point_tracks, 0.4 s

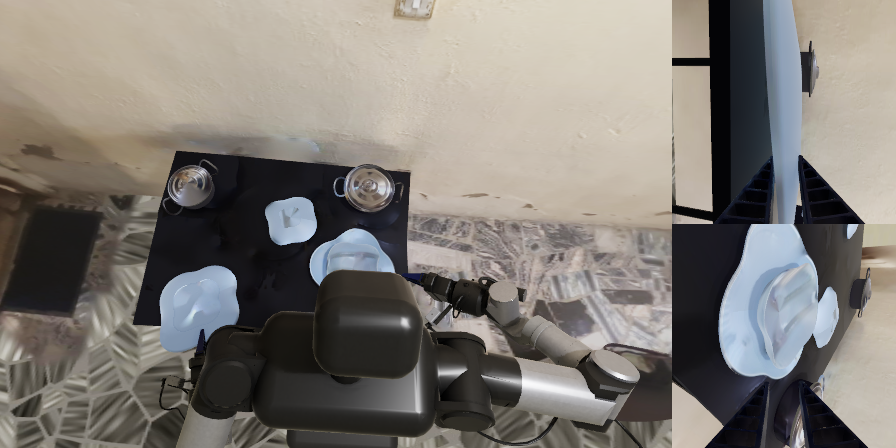R 212 161 1111, -77 -10 63, -53 -45 -72, 26. L -406 334 1133, -25 -84 48, -5 -49 -87, 21. Camera 1234, -1 -31 -95
0: (445.0, 286.1, 1.035)
1: (409.7, 280.3, 1.127)
2: (403.7, 275.0, 1.094)
10: (206.5, 374.0, 1.075)
11: (200.7, 331.8, 1.115)
12: (205.7, 334.9, 1.151)

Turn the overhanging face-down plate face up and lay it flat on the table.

0: (444.9, 286.0, 1.035)
1: (409.6, 280.2, 1.127)
2: (403.6, 274.9, 1.094)
10: (195.7, 365.9, 1.022)
11: (188.8, 322.3, 1.053)
12: (190.8, 323.1, 1.071)
